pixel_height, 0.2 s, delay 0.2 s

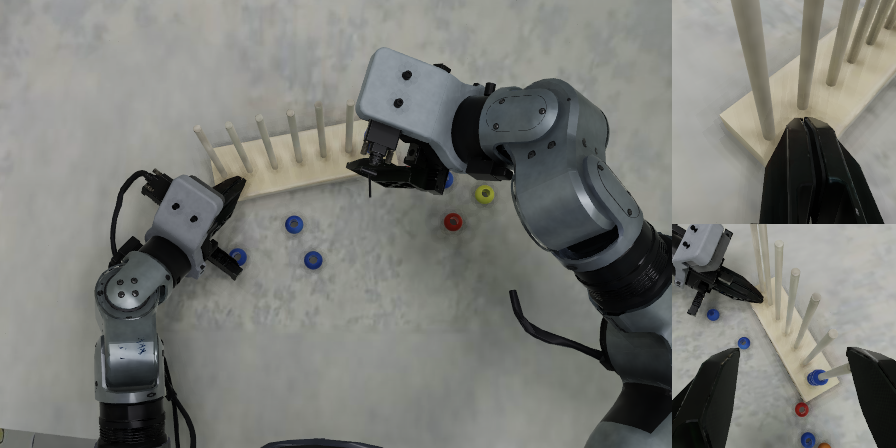R 28 635 183, -67 71 20, 31 1 95, 56. L -103 819 177, 53 44 72, 80 2 -59, 0. Camera 844, 0 99 17, 100 0 0

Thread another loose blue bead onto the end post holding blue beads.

R324228123500510500501 L238192016496500500500
